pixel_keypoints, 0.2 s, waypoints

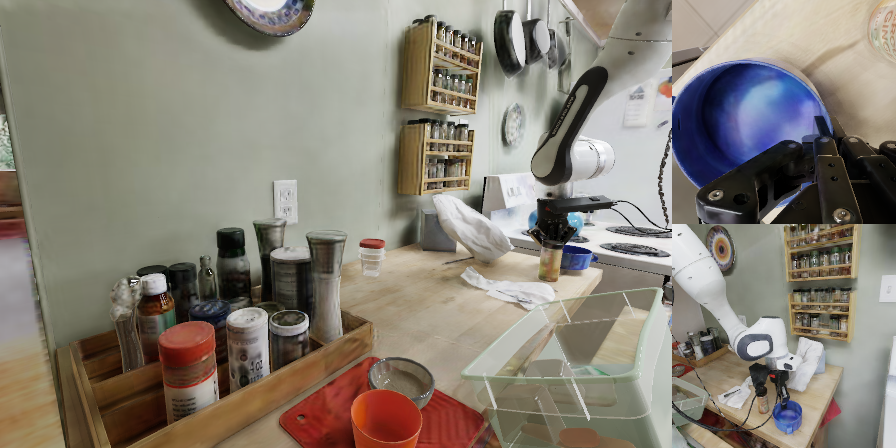R 615 91 932, 9 98 20, -100 9 1, 4. Camera 310, 1 -98 -19

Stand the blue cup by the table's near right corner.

R712493511712553511707553511
